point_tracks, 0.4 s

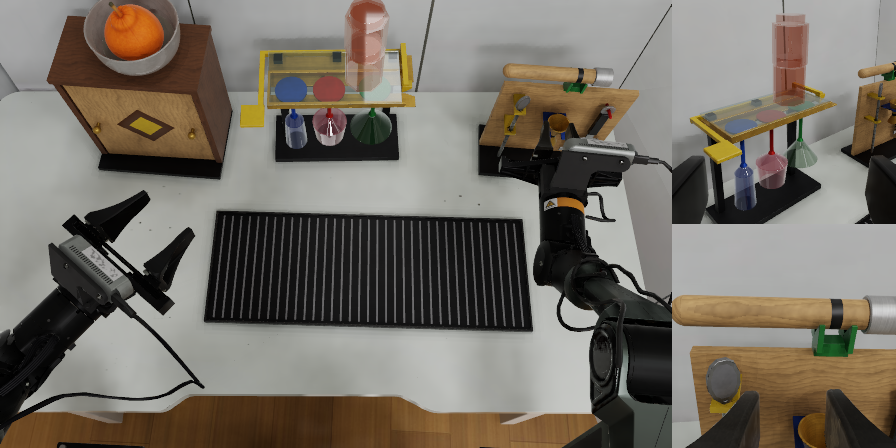R 325 -134 900, 15 -84 52, 99 11 -10, 28. L -208 -5 734, 64 -71 30, 77 59 -25, 69. Camera 1001, 0 -39 -92
0: (561.2, 199.1, 0.838)
1: (541.0, 130.6, 0.903)
2: (574.6, 133.8, 0.898)
10: (85.0, 294.5, 0.698)
11: (188.0, 242.0, 0.723)
12: (135.8, 198.4, 0.745)

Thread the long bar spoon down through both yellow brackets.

0: (604.5, 239.5, 0.761)
1: (579.2, 181.1, 0.855)
2: (616.3, 186.7, 0.846)
10: (84.4, 295.1, 0.695)
11: (187.7, 242.3, 0.721)
12: (134.6, 198.0, 0.742)
